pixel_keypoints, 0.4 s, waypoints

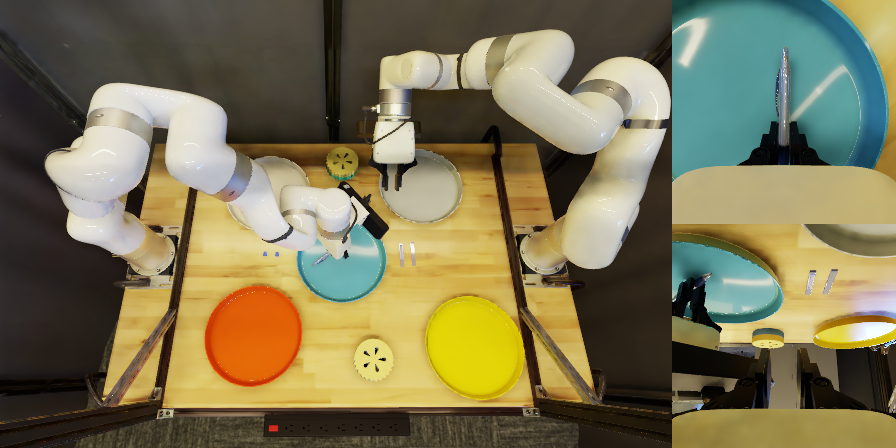R 142 -98 950, 0 96 28, 100 0 1, 21. L -7 69 1040, -1 38 92, -64 -71 29, 10. Camera 1015, 0 -37 -93

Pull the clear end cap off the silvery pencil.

R548370493537442494556442494 L500507454495524459498533462
